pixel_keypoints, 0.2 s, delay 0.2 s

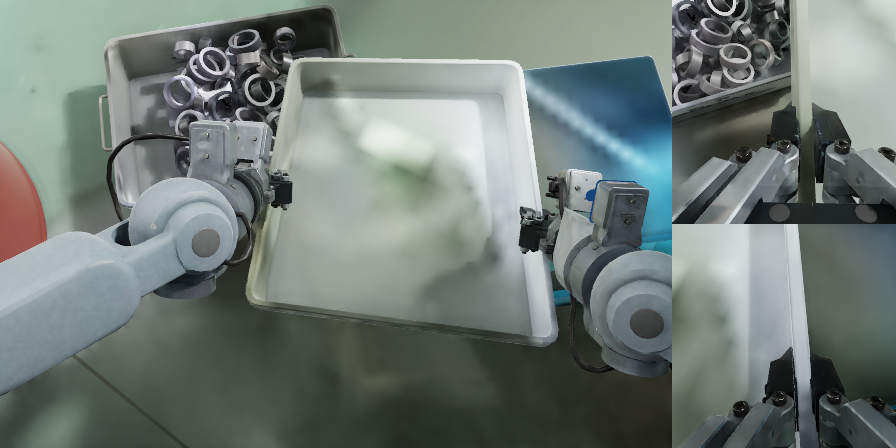R 236 -16 960, -13 -29 95, 99 5 15, 7. L -71 -63 979, 22 -23 95, 97 8 -21, 7. Camera 1195, 0 -36 -93

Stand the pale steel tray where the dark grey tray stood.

R651576488606528489622527489 L329550470372507476357508474
